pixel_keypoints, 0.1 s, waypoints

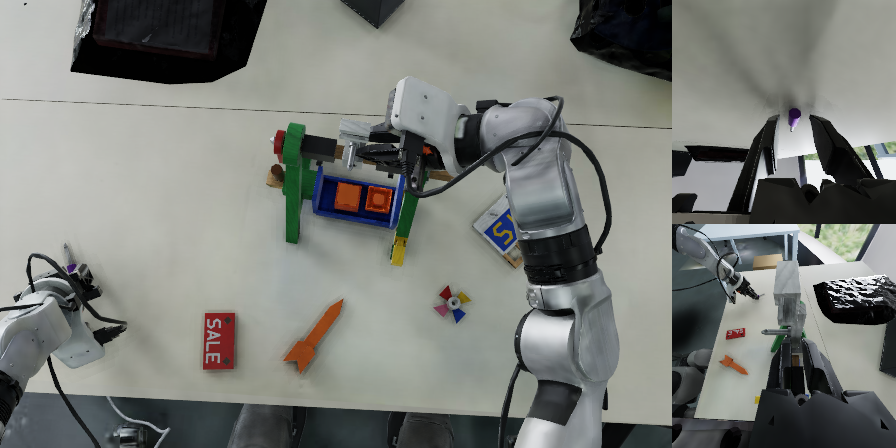R 28 -80 652, -86 -3 52, 18 -95 24, 10. L -346 72 829, -18 -24 95, -93 36 -9, 31. Camera 834, 0 -24 -97

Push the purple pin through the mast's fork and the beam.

R639380506526400509530373505 L215634499231586501246577497
